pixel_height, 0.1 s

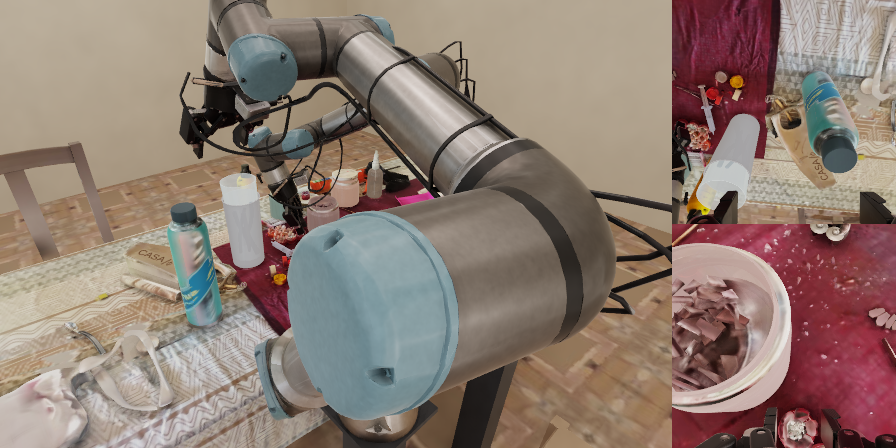R -109 648 1091, 34 94 -3, -8 0 -100, 36. L -216 262 730, -30 88 36, -74 2 -67, 87. Camera 688, 0 50 86, 100 0 0

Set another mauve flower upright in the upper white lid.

R302229034500500500499 L221149425500500500501
